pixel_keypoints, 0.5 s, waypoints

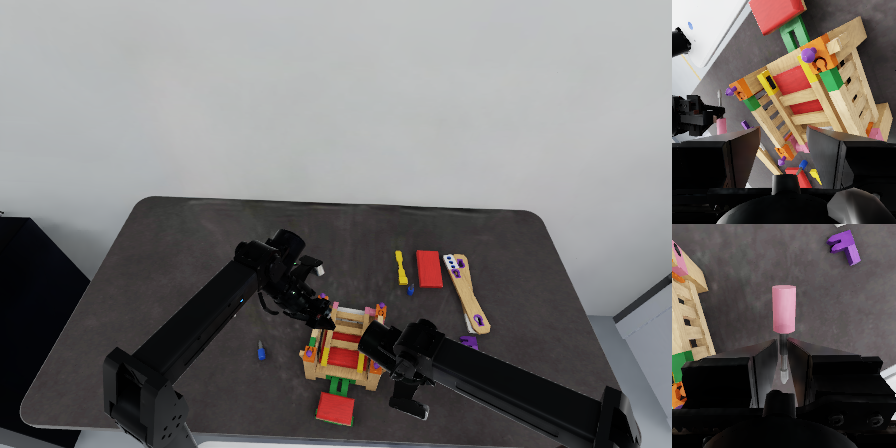R 173 291 746, 28 34 90, 89 25 -37, 8. L -26 210 742, 58 64 51, -62 -6 78, 40. Camera 886, 2 -66 -75

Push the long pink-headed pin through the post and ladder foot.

R577721464575709472585710478 L482610495514661464531663468
